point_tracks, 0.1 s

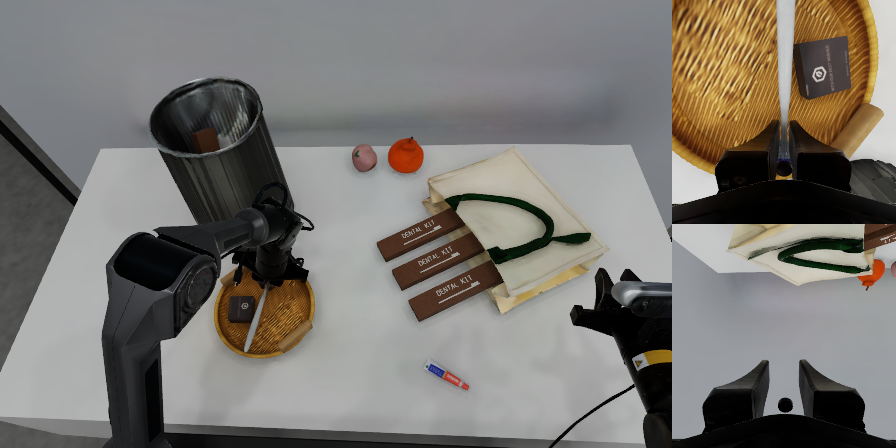R 386 77 604, 14 -63 76, -99 -7 13, 26. L -138 119 887, -20 55 81, -96 -27 -5, 8. Camera 851, -8 -54 -84
0: (651.0, 354.0, 0.513)
1: (633.4, 280.8, 0.601)
2: (597.6, 278.0, 0.607)
10: (273.1, 253.5, 0.789)
11: (261.3, 280.8, 0.886)
12: (274.9, 284.5, 0.888)

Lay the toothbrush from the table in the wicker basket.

0: (651.0, 354.1, 0.513)
1: (633.5, 280.9, 0.601)
2: (597.5, 278.2, 0.607)
10: (275.8, 256.2, 0.807)
11: (266.2, 282.5, 0.905)
12: (275.6, 285.1, 0.906)
